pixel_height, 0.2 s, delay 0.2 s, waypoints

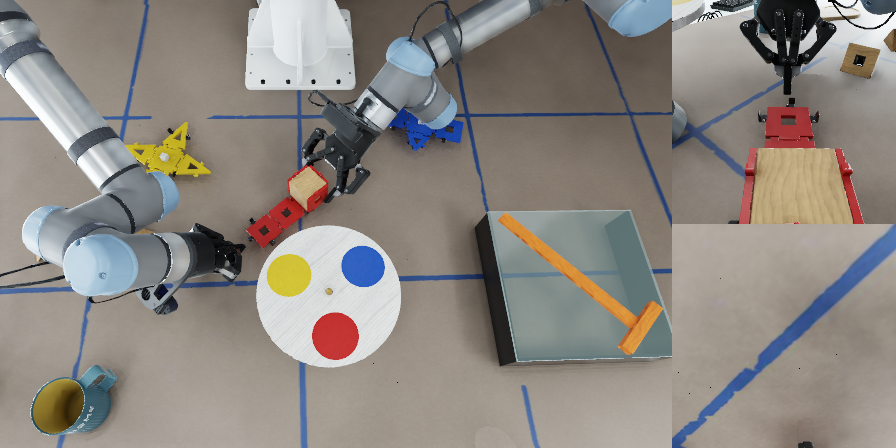R -150 779 296, 41 82 40, -69 0 72, 0. L -8 773 430, -57 62 -54, -68 0 73, 75. Camera 819, 4 91 41, 100 -5 0

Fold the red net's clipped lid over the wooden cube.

R240252023500500500499 L313188048500500500499
